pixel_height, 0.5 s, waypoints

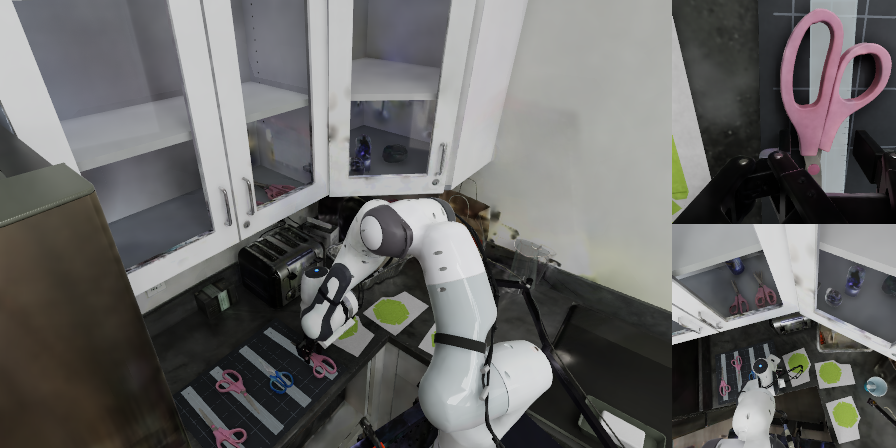R -75 1046 830, -5 100 -6, -64 -8 -76, 52. Camera 1067, 0 54 84, 100 0 0

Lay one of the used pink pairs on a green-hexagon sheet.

R313355018502498498448
